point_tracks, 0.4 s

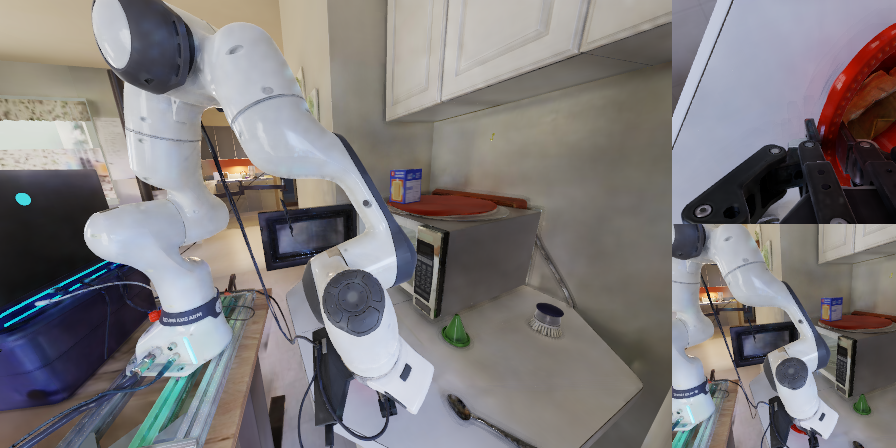R 98 332 452, 23 72 65, -15 -64 76, 18. Camera 493, -4 -96 -28
0: (376.6, 363.6, 0.374)
1: (385.2, 391.1, 0.438)
2: (379.6, 369.9, 0.466)

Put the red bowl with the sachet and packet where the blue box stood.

0: (376.3, 364.3, 0.374)
1: (383.9, 387.9, 0.443)
2: (380.3, 374.1, 0.462)
